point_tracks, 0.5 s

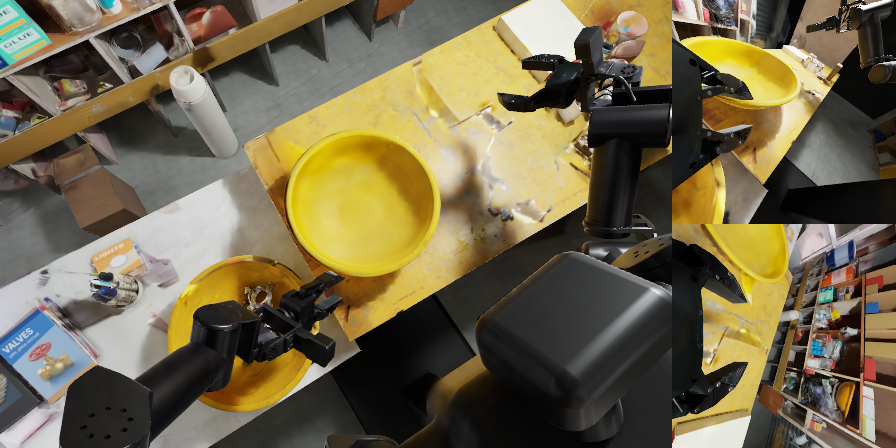R 395 -338 911, -65 -33 69, 60 -77 20, 103. L 2 147 894, 61 -26 75, -9 91 40, 50. Camera 1153, 0 -26 -97
0: (556.9, 84.6, 0.829)
1: (490.2, 98.8, 0.899)
2: (517.4, 62.3, 0.923)
10: (302.0, 310.1, 0.804)
11: (335.7, 300.4, 0.908)
12: (338.5, 274.8, 0.880)

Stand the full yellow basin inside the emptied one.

10: (267.3, 371.7, 0.784)
11: (297.6, 348.0, 0.898)
12: (296.6, 323.4, 0.870)
